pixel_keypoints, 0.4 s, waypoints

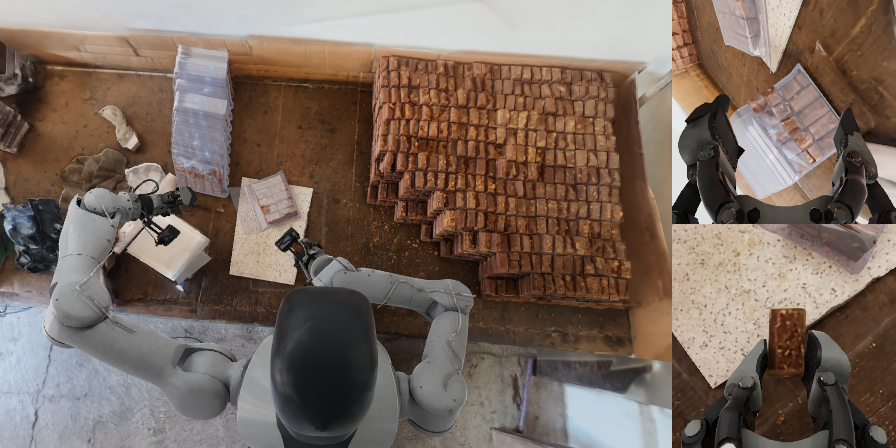R -110 79 1245, -45 -26 85, 70 -70 16, 32. L -444 -60 1199, 65 -9 76, -67 42 62, 86. Camera 1290, 0 -23 -97

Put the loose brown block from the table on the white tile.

R462544500445531502449524498 L312473500343483502361457498
